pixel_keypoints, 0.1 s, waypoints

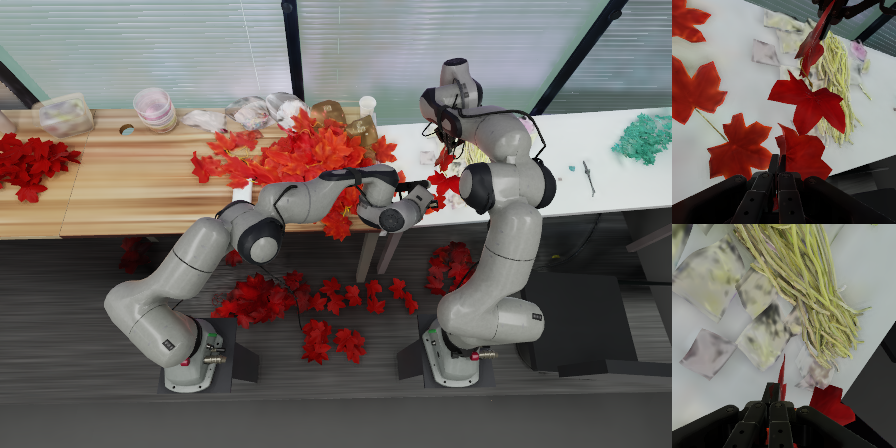R 425 -277 1431, 19 63 76, 66 49 -57, 2. L 320 -77 1363, 49 -19 85, 86 -7 -51, 3. Camera 1323, 2 -41 -91

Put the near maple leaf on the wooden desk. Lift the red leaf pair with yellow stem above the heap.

R607350485606389483608390488 L561472483572465488569465484
